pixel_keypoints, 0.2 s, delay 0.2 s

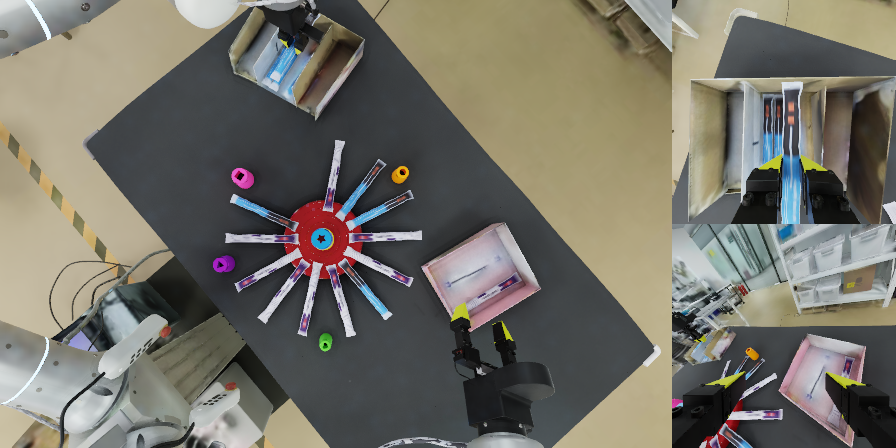R 243 164 636, 9 -73 68, 83 43 35, 85. L -86 -367 774, 0 6 100, 86 51 -3, 16. Camera 845, 0 -5 -100

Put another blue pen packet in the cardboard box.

L451177504463236504455229503
